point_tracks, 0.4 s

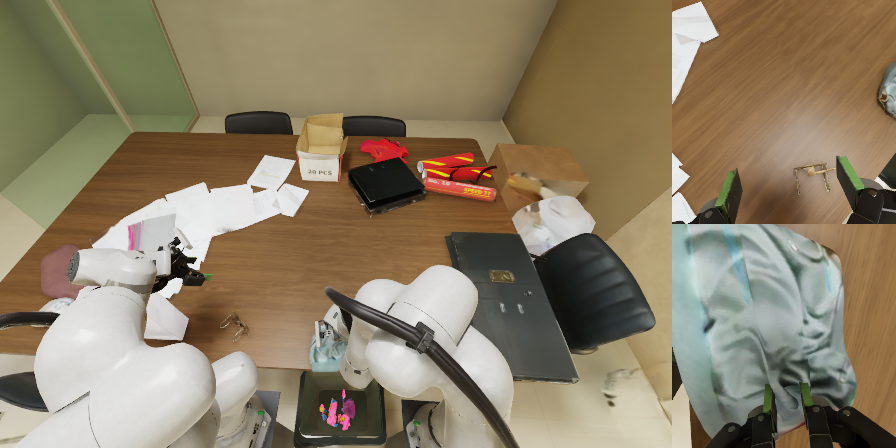R 44 419 1087, -1 49 87, -20 -86 48, 25. L -432 145 943, 43 15 89, 74 51 -44, 88. Camera 1187, -1 -64 -77
0: (349.5, 330.4, 0.982)
1: (349.2, 342.0, 1.076)
2: (346.5, 329.5, 1.097)
10: (168.6, 267.9, 0.836)
11: (212.4, 278.3, 0.919)
12: (194.7, 259.2, 0.966)

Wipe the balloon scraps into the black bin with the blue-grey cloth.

0: (350.6, 321.3, 1.004)
1: (349.7, 330.3, 1.103)
2: (348.5, 324.9, 1.113)
10: (168.6, 267.9, 0.836)
11: (212.4, 278.4, 0.919)
12: (194.7, 259.2, 0.966)
